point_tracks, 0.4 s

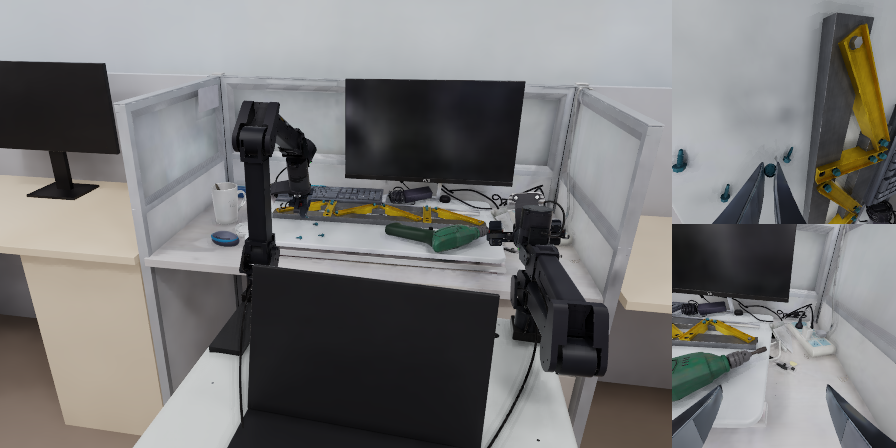R 456 6 1232, 20 -27 94, 98 -2 -22, 88. L -95 -32 1467, 5 75 66, 11 -66 74, 9. Camera 593, 1 -92 -39
0: (528.4, 241.2, 1.120)
1: (497.9, 226.6, 1.244)
2: (544.0, 225.8, 1.221)
10: (299.7, 180.3, 1.388)
11: (304.5, 210.1, 1.478)
12: (302.9, 216.5, 1.457)

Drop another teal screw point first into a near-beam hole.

0: (528.4, 241.1, 1.120)
1: (497.9, 226.6, 1.244)
2: (544.0, 225.8, 1.221)
10: (316.4, 178.7, 1.386)
11: (316.0, 204.9, 1.485)
12: (313.2, 209.4, 1.473)
